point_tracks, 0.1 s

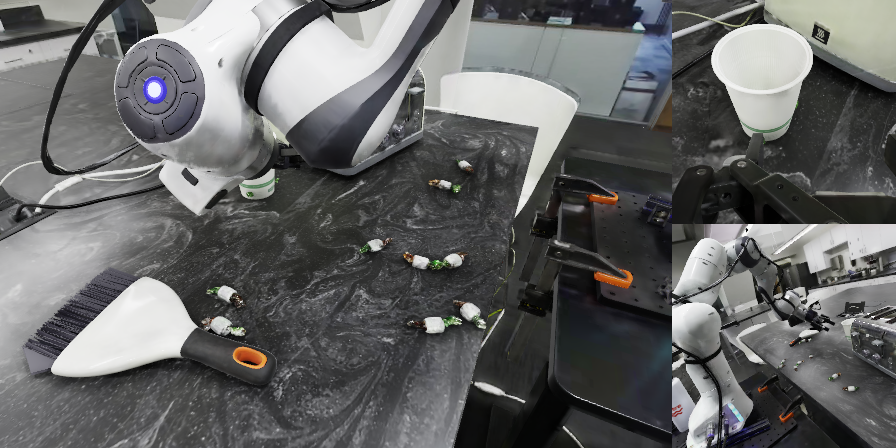R -105 -95 608, 5 -2 100, 100 -2 -5, 88. Camera 385, 0 -81 -59
0: (248.4, 150.8, 0.488)
1: (235.5, 164.5, 0.610)
2: (303.5, 162.9, 0.605)

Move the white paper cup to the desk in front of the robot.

0: (255.9, 168.5, 0.509)
1: (229.5, 176.7, 0.622)
2: (296.6, 171.2, 0.633)
